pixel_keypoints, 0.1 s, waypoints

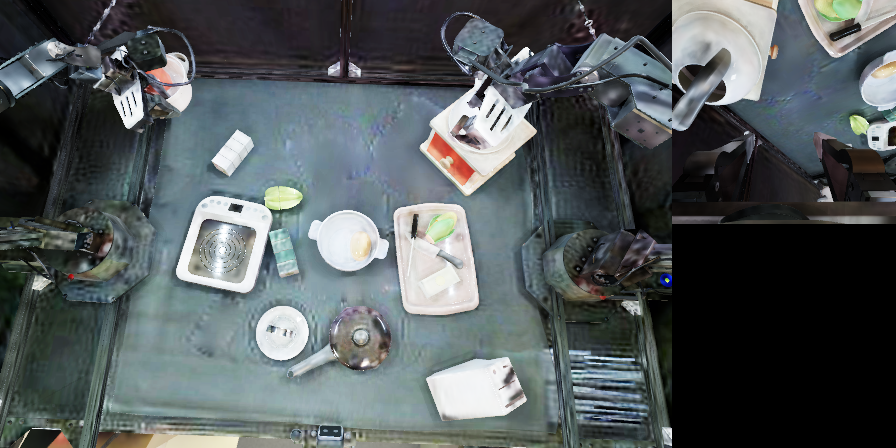R 205 -167 627, -36 1 93, -57 79 -23, 61. L -312 -222 770, 49 8 87, -36 -89 28, 9. Camera 799, 1 -29 -96

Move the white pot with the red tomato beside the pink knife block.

R692306500642314500617371500 L278287489338316488341329492
